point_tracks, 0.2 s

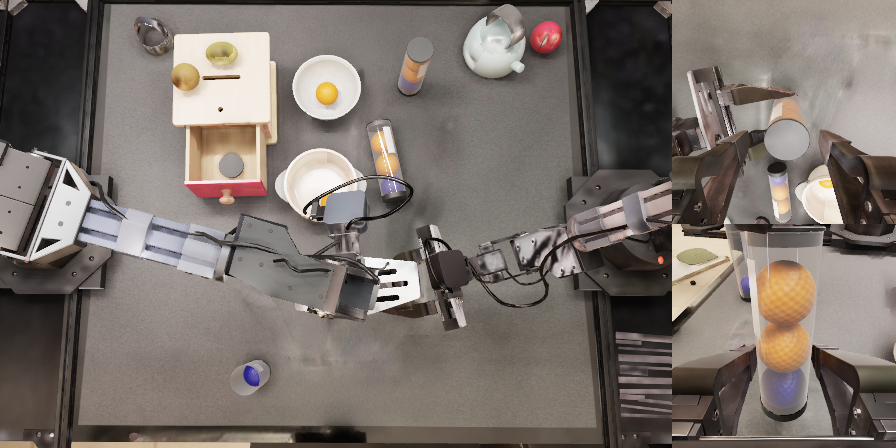R 69 105 847, -90 30 31, -25 -95 19, 41. L 50 94 755, 27 13 95, -96 13 25, 61. Camera 943, 0 -18 -98
0: (461.0, 272.7, 0.809)
1: (387.8, 315.0, 0.841)
2: (376.9, 275.0, 0.853)
10: (351.6, 294.2, 0.640)
11: (344.6, 298.4, 0.765)
12: (404.1, 292.2, 0.745)

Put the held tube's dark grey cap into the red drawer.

0: (460.9, 272.7, 0.809)
1: (384.1, 301.4, 0.845)
2: (380.6, 288.3, 0.849)
10: (351.3, 292.3, 0.648)
11: (343.2, 296.4, 0.773)
12: (402.3, 290.0, 0.753)
